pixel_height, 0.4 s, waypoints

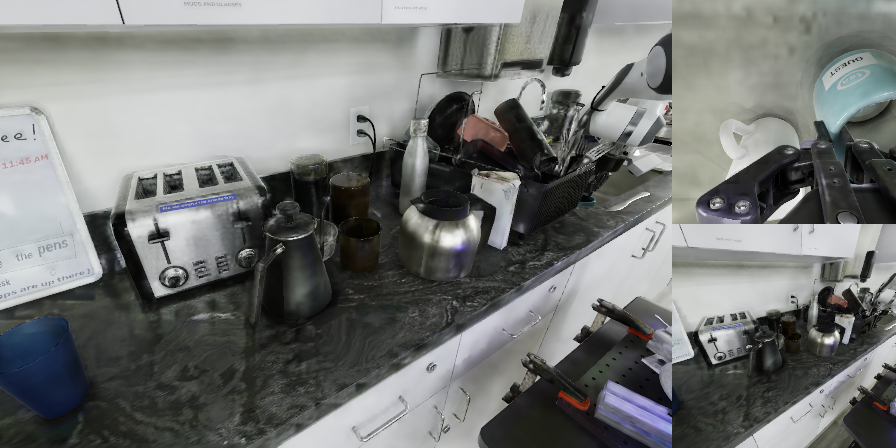R 829 487 993, -7 99 15, -86 2 -52, 10. Camera 583, -1 50 87, 100 3 0

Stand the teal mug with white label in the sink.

R586199093500500502491
